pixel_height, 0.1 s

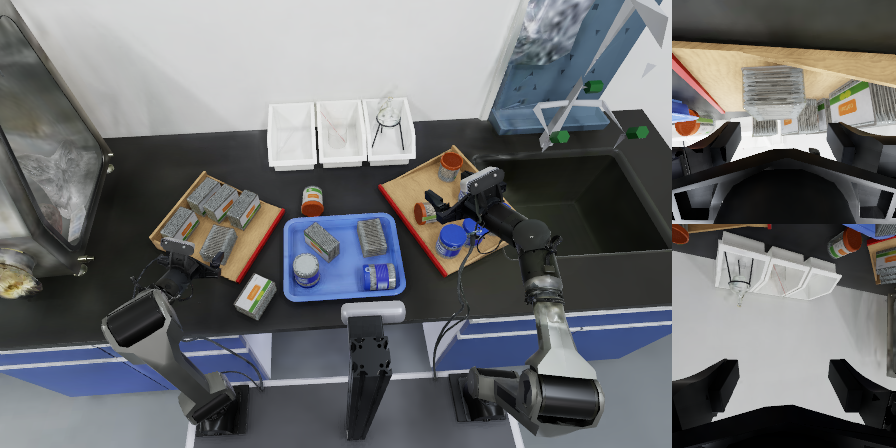R 236 685 547, -47 32 82, -87 1 -50, 83. L -369 944 535, 17 50 85, -97 -6 23, 84. Camera 1032, -1 83 55, 100 1 0

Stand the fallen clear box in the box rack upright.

R449187347500500500501 L207255078499504493501
